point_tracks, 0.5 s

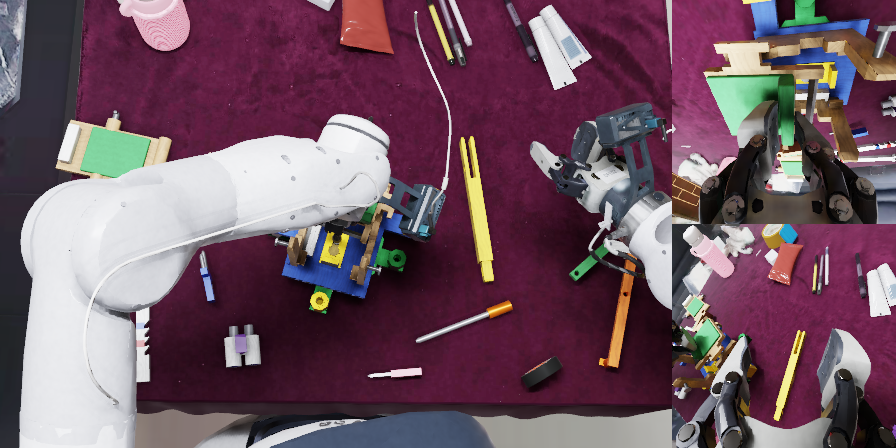R 283 -105 1155, -52 -64 56, 84 -29 45, 69. L 13 -20 1217, 2 17 98, -34 93 -16, 13. Camera 1326, 0 -24 -97
0: (621.8, 200.4, 1.088)
1: (530.3, 150.9, 1.135)
2: (580.8, 133.7, 1.176)
10: (344.4, 190.8, 1.099)
11: (341.2, 220.7, 1.215)
12: (349.5, 198.2, 1.220)

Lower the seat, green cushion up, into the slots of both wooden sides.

0: (621.7, 200.5, 1.088)
1: (529.8, 151.2, 1.135)
2: (581.1, 133.8, 1.176)
10: (339.0, 197.8, 1.110)
11: (336.2, 228.2, 1.224)
12: (340.2, 214.6, 1.228)
